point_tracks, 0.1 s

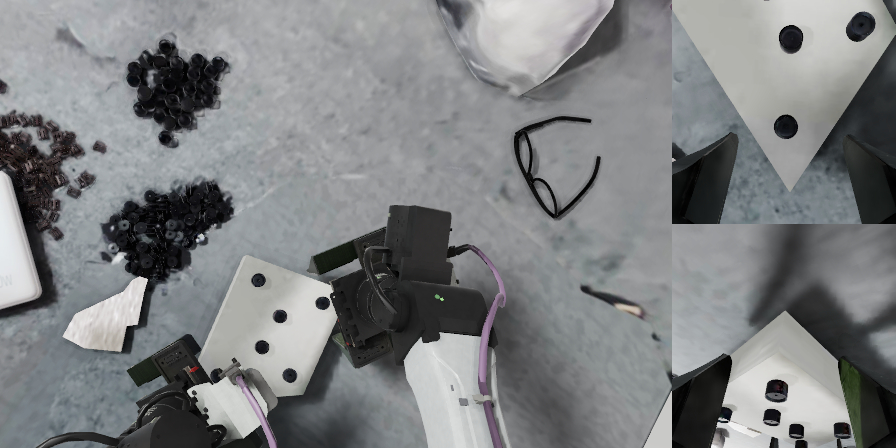R -7 99 734, -26 2 97, 35 94 7, 87. L -150 188 674, 40 -31 86, 55 84 5, 86. Camera 749, 28 -13 -95
0: (358.5, 313.9, 0.618)
1: (316.1, 262.5, 0.730)
2: (345.4, 340.5, 0.738)
10: (135.4, 452.2, 0.570)
11: (232.6, 422.6, 0.676)
12: (181.8, 347.5, 0.671)

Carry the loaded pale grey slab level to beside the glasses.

0: (356.7, 311.3, 0.625)
1: (315.9, 258.6, 0.737)
2: (344.6, 335.7, 0.746)
10: (138.3, 448.7, 0.578)
11: (233.8, 420.5, 0.684)
12: (183.4, 345.7, 0.679)
